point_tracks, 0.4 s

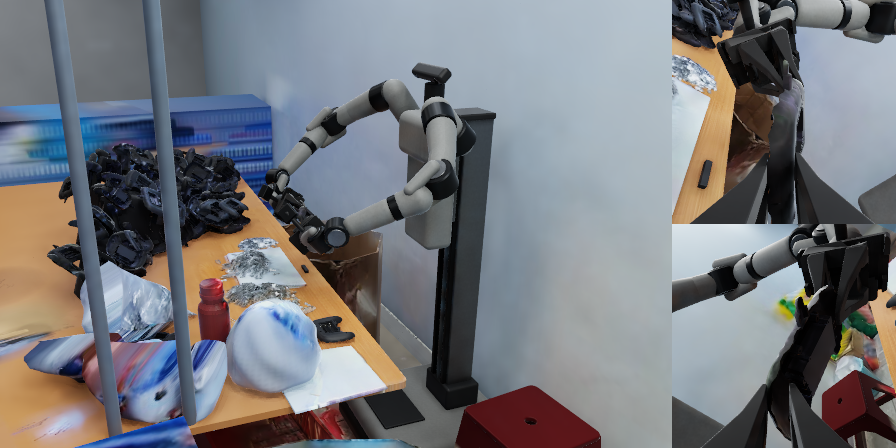R -100 -44 1919, 59 16 -79, -42 90 -14, 13. L -83 4 1826, -13 -31 94, 74 -66 -12, 15. Camera 832, 0 -94 -34
0: (281.9, 204.2, 2.014)
1: (305.0, 204.5, 1.921)
2: (300.3, 214.3, 1.916)
10: (310.7, 239.3, 1.713)
11: (311.4, 221.3, 1.824)
12: (302.4, 229.4, 1.828)

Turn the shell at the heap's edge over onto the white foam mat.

0: (281.9, 206.0, 2.009)
1: (302.3, 202.6, 1.911)
2: (300.9, 212.0, 1.910)
10: (313.6, 242.5, 1.712)
11: (311.0, 222.2, 1.819)
12: (306.0, 230.5, 1.826)
